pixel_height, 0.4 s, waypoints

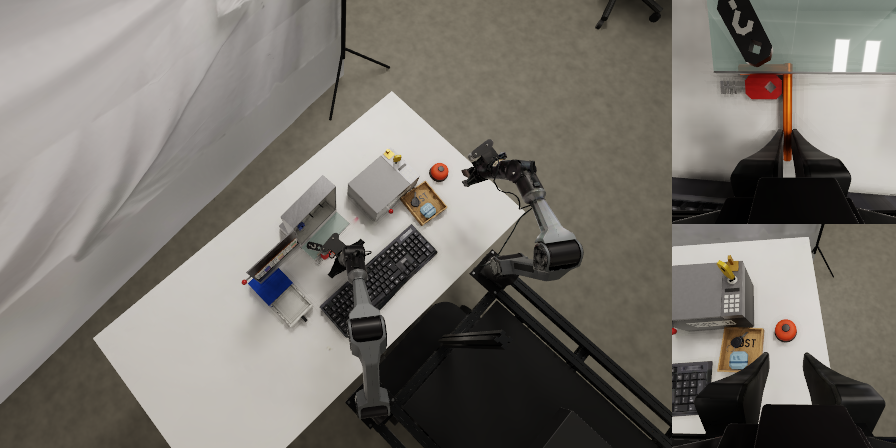R 429 1234 549, -32 86 41, 80 1 60, 39. L 13 1418 284, -13 98 13, 68 -1 74, 9. Camera 1434, -1 96 28, 100 1 0

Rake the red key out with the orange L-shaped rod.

R471168200500500500501 L351265014500498500491
